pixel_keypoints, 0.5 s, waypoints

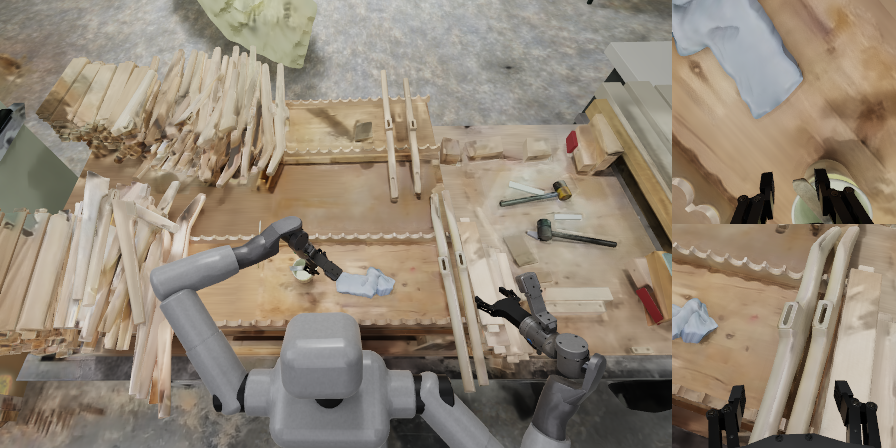R 432 200 972, -27 -32 91, 94 -29 17, 72. L -54 149 1190, 27 47 84, -60 76 -23, 34. Camera 1207, -2 -52 -85

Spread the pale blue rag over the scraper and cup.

L490566529490585539506576526
